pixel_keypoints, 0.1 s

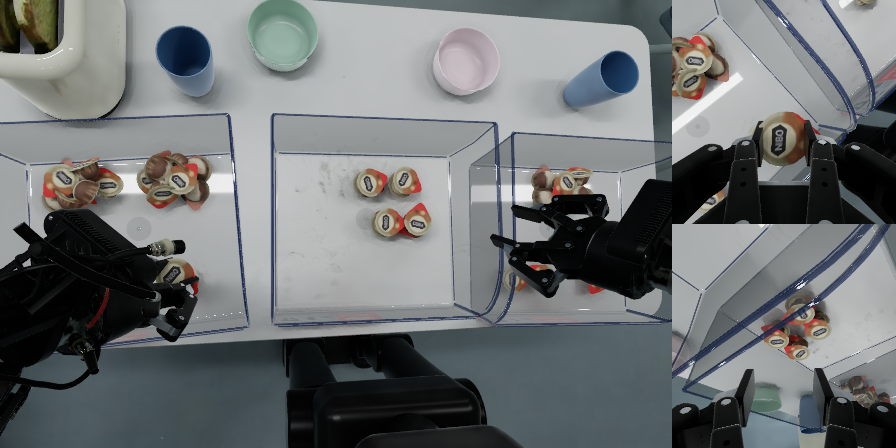R 231 3 559, -55 -24 80, -63 75 -21, 49. L -194 63 513, 20 -8 98, 79 60 -12, 35. Camera 709, 16 -7 -98

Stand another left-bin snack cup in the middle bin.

R818564505735486509701538506 L323590457405572462378536462
